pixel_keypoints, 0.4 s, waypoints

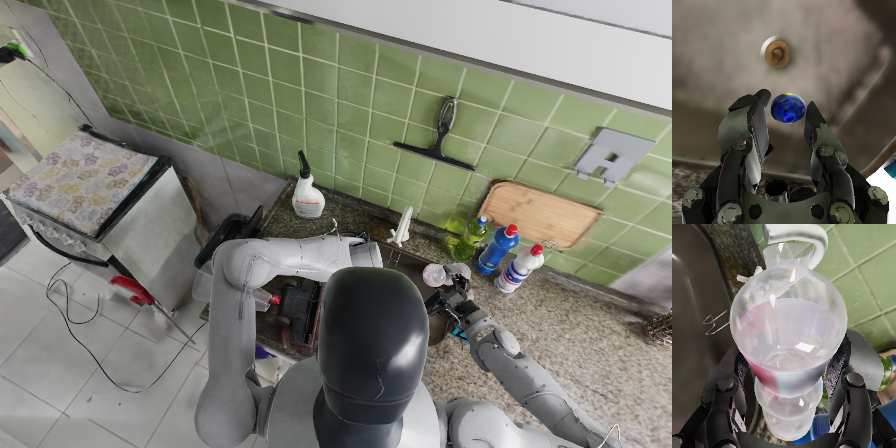R 296 141 1109, -43 -72 55, 55 -69 -47, 67. L 119 168 1208, 22 31 93, 96 -24 -15, 27. Camera 1296, 2 -55 -84

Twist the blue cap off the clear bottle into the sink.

R628625500597581492608566509 L528584599535594592529595588
